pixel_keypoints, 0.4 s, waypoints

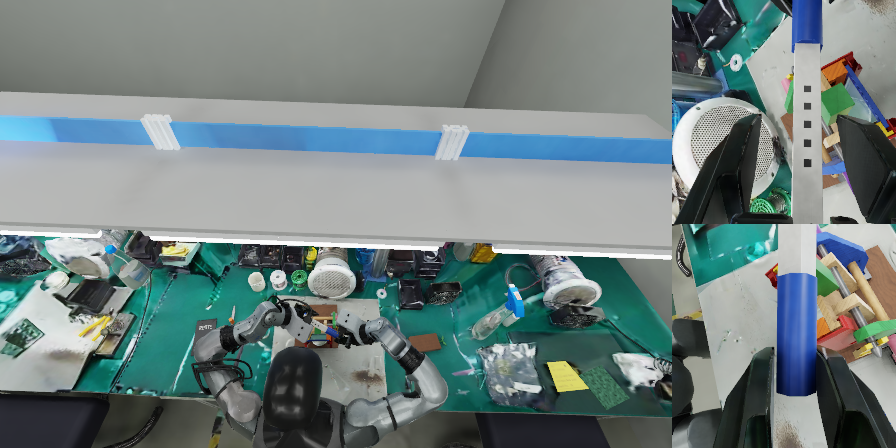R 8 351 841, -70 36 61, 35 -58 74, 19. L -74 304 841, 65 37 66, -45 89 -5, 43. Camera 1090, 2 -64 -76

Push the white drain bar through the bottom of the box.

R532661500501672508504664492 L431632470460659464470625465
